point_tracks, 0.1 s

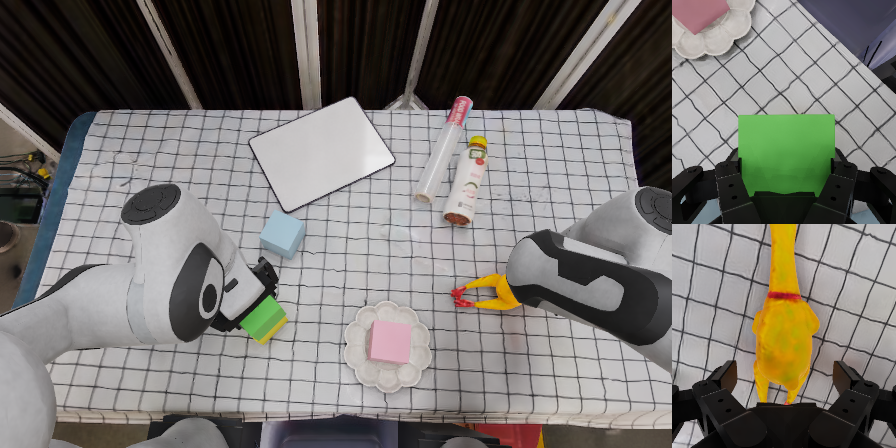R 379 108 758, 0 38 93, 23 90 -37, 85. L -146 152 712, 19 54 82, -70 66 -27, 61. Camera 839, 1 -37 -93
0: (567.6, 262.1, 0.647)
1: (522.5, 254.7, 0.777)
2: (545.1, 306.8, 0.739)
10: (227.4, 280.4, 0.614)
11: (237.6, 324.9, 0.701)
12: (271.7, 292.8, 0.723)

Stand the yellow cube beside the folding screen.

0: (572.4, 261.8, 0.648)
1: (525.8, 254.4, 0.779)
2: (549.2, 306.3, 0.741)
10: (225.8, 280.6, 0.613)
11: (244.9, 317.3, 0.705)
12: (262.1, 301.1, 0.716)
